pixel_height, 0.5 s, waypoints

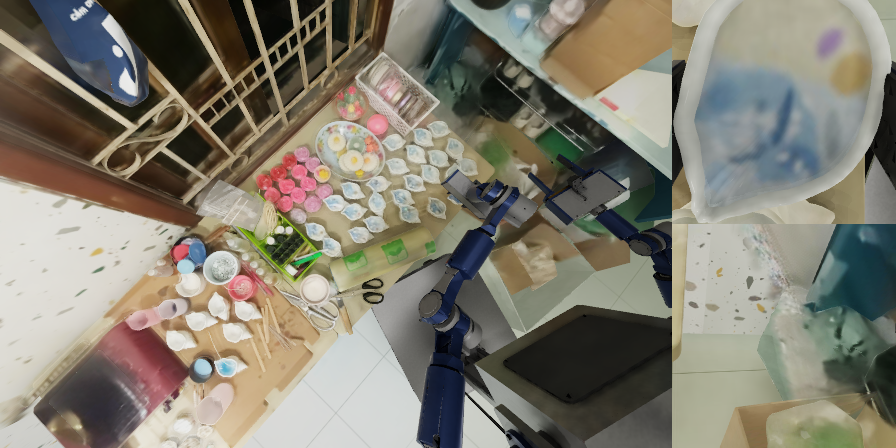R 659 796 295, -41 39 83, 81 -27 53, 86. L 403 854 215, 21 96 19, 71 -1 -70, 55. Camera 913, 0 99 15, 100 0 0

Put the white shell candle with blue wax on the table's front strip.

R547168116500500500500 L456198046500501500494
